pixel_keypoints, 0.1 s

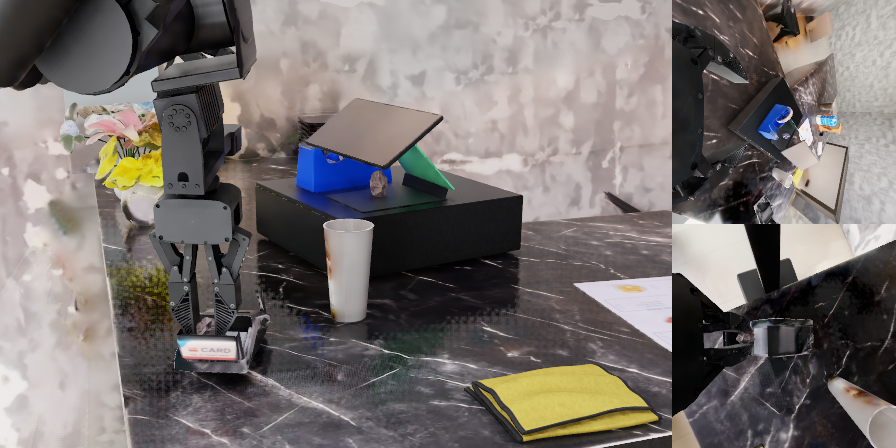R -141 113 911, 1 92 38, 100 3 -9, 22. L -176 -264 1532, 77 63 -12, -32 22 -92, 103. Camera 416, -1 -97 -26

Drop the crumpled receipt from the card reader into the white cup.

R367436486368586494386587496
